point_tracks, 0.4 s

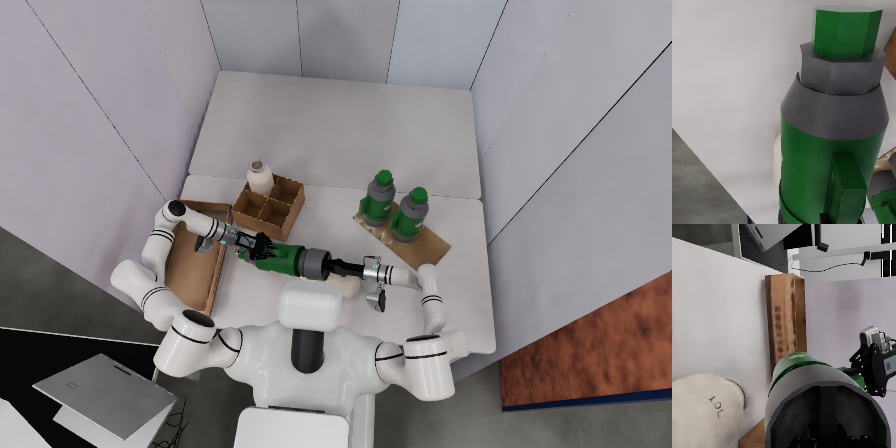R -37 132 1258, -94 -10 34, -24 -52 -82, 13. L -199 89 1243, 75 36 56, 21 -93 31, 16. Camera 1354, 2 -46 -89
0: (360.3, 270.8, 1.217)
1: (325.7, 267.7, 1.272)
2: (322.9, 263.2, 1.245)
10: (239.2, 239.2, 1.176)
11: (274.3, 246.7, 1.249)
12: (271.3, 257.5, 1.238)

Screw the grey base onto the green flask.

0: (381.4, 273.7, 1.195)
1: (345.5, 270.4, 1.249)
2: (343.7, 267.6, 1.233)
10: (234.3, 238.6, 1.183)
11: (267.3, 249.1, 1.260)
12: (265.5, 255.0, 1.254)
